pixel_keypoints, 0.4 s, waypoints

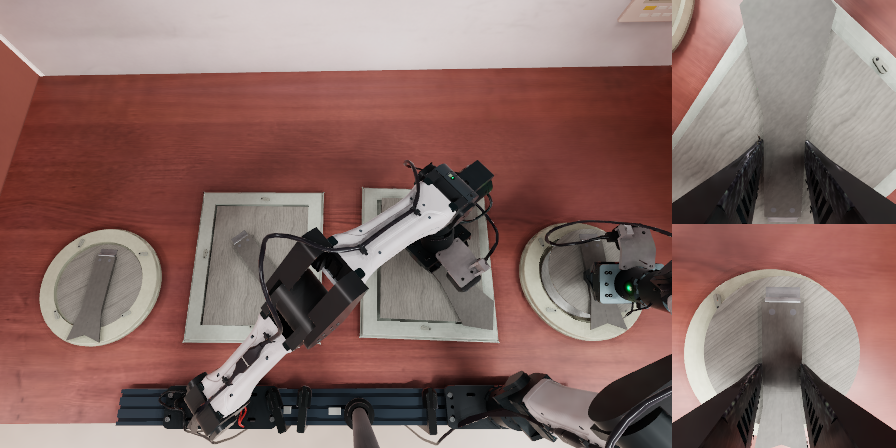R 497 98 738, 8 -2 100, 100 -2 -8, 39. L 199 74 767, 22 54 81, -81 56 -15, 40. Camera 795, -2 -34 -94

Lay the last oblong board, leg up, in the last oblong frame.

R801596516751582511762581516 L600508501596561506604551498
